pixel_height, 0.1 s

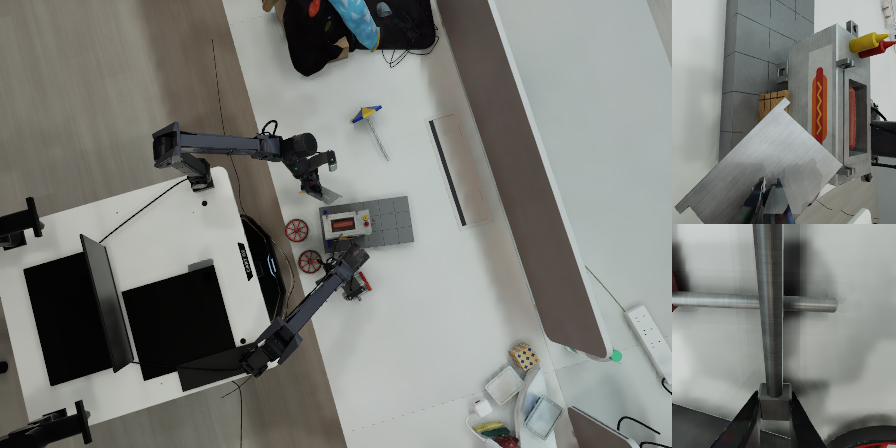R 7 1454 1, -4 99 10, -85 2 -53, 18. L -46 1319 216, 53 66 -53, 13 -68 -72, 12. Camera 1469, 0 100 9, 100 0 0

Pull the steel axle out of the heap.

R339265015499500499482 L329198190450472528488
